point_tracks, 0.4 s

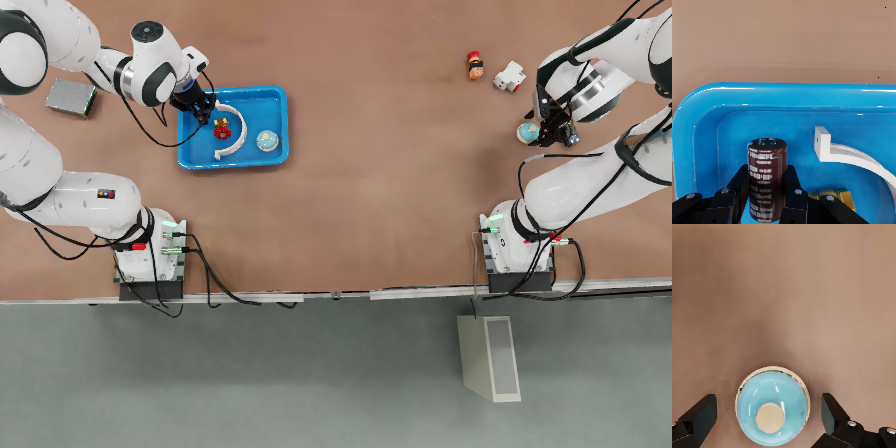R 596 -285 1175, -18 22 96, -2 -97 22, 87. L -415 -343 1182, 0 23 97, 100 -6 1, 32. Camera 1104, 0 -23 -97
0: (557.8, 112.0, 1.060)
1: (531.7, 147.7, 1.163)
2: (527.0, 115.8, 1.187)
10: (187.5, 91.2, 1.065)
11: (210.7, 112.9, 1.182)
12: (193.8, 113.9, 1.182)

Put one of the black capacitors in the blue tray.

0: (558.0, 111.8, 1.064)
1: (531.7, 144.0, 1.170)
2: (527.6, 118.9, 1.189)
10: (188.2, 90.9, 1.068)
11: (213.0, 112.1, 1.185)
12: (192.8, 113.4, 1.184)
